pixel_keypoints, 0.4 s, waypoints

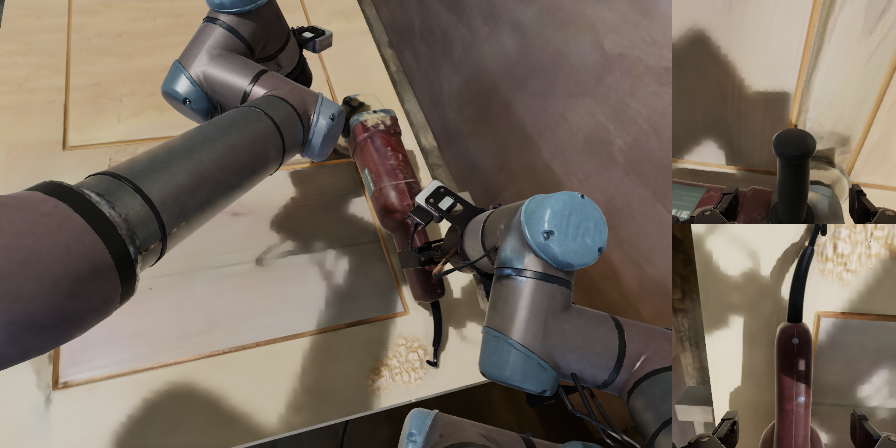R 151 42 746, -23 12 97, -95 21 -25, 87. L -38 -181 845, 28 34 90, -39 -81 44, 88. Camera 753, 12 -52 -85

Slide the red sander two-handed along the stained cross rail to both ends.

R644530457632527464572549464 L448273470464308473485369475
